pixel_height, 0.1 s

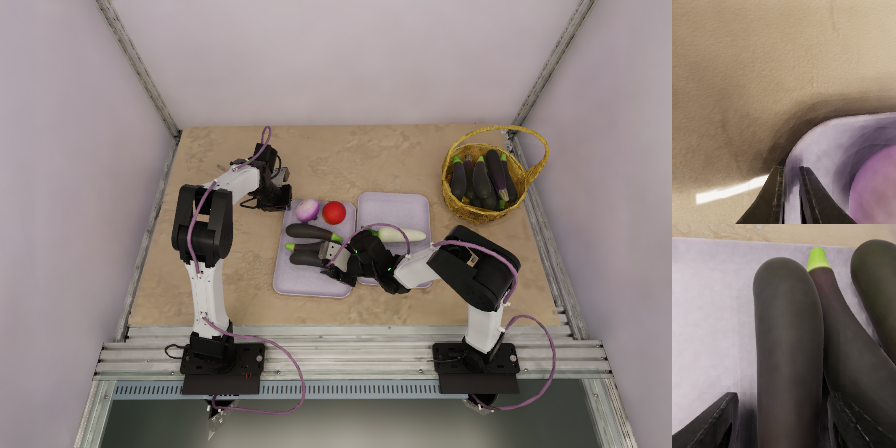R -37 927 403, -76 57 30, 24 -18 95, 49. L -163 935 591, 29 94 17, 96 -28 -8, 11. Camera 954, -1 87 49, 100 1 0

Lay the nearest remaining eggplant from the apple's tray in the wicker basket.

R327263025499503501501 L285212005496500505489
